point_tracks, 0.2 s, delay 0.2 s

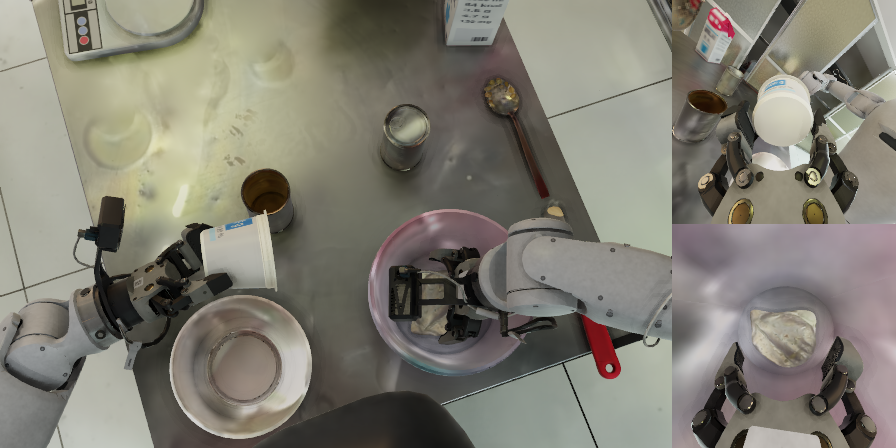R 149 106 1139, -34 24 91, 2 -97 26, 113. L -136 41 972, 90 -43 -6, 18 50 -85, 79. Camera 1159, 0 -26 -97
0: (486.2, 285.7, 1.030)
1: (443.0, 347.5, 1.122)
2: (441.9, 253.7, 1.156)
10: (133.8, 300.9, 0.979)
11: (225.1, 281.3, 0.930)
12: (220.1, 237.3, 1.014)

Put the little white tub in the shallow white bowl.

0: (502.1, 276.0, 0.975)
1: (451.6, 341.0, 1.066)
2: (451.1, 242.5, 1.100)
10: (129.0, 310.9, 0.964)
11: (229.3, 288.4, 0.956)
12: (219.8, 261.2, 1.003)
